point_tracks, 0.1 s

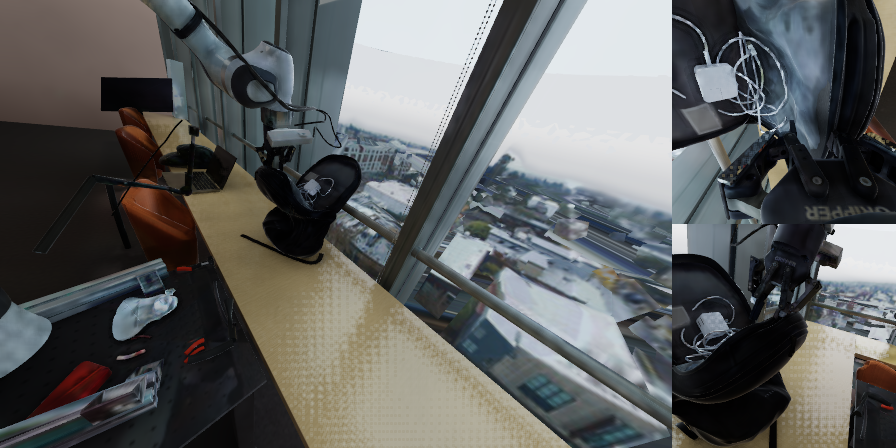R -225 -200 699, -24 66 71, -78 31 -55, 39. Camera 522, 21 -85 -49
0: (275.9, 138.5, 0.613)
1: (282.9, 169.0, 0.715)
2: (267.8, 171.5, 0.683)

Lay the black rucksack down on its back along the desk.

0: (275.9, 138.9, 0.614)
1: (278.2, 170.1, 0.705)
2: (273.1, 171.0, 0.694)
